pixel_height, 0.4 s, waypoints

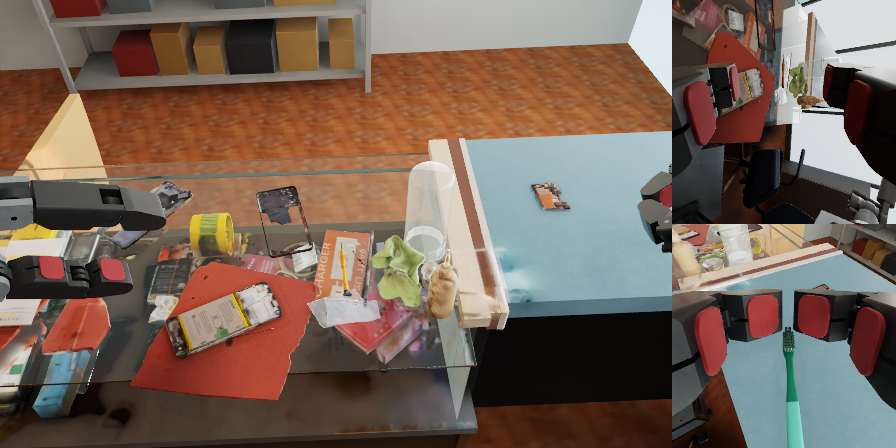R 424 593 612, -76 50 41, 48 0 88, 2. L -269 516 487, 75 51 42, 55 -83 4, 106. Camera 676, -2 71 71, 100 3 0

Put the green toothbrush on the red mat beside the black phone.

R608179180500491501498 L134246160
